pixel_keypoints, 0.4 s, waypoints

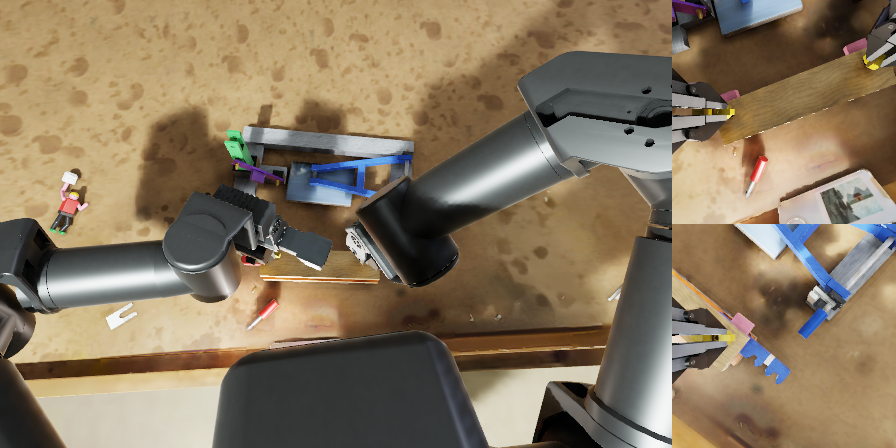R 66 61 770, 0 31 95, 62 75 -24, 7. L -129 51 764, 1 31 95, -37 88 -28, 7. Camera 848, 0 -31 -95

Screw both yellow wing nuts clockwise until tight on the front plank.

R540522500530541499537553501 L421514502431546503436534500
